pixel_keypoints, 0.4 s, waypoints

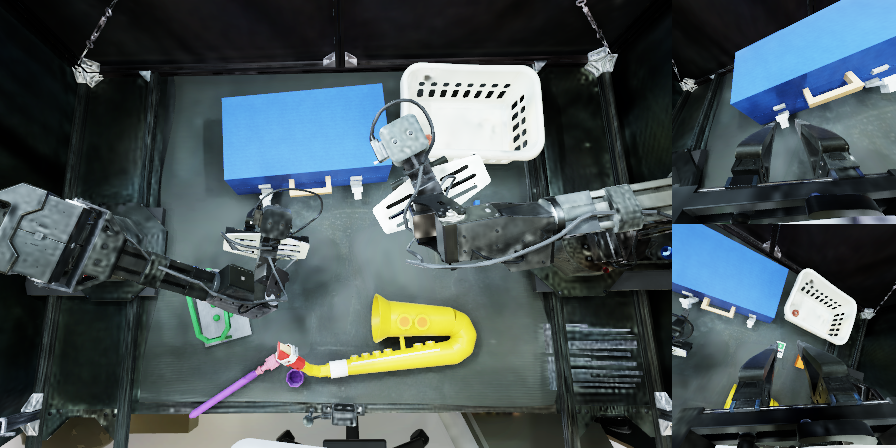R 127 -74 627, 1 -41 91, 87 -44 -21, 28. L -135 -30 813, -6 -74 67, 96 14 23, 28. Camera 860, -2 -22 -98

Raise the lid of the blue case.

R597468502566438503598415501 L435551466455481469432462448
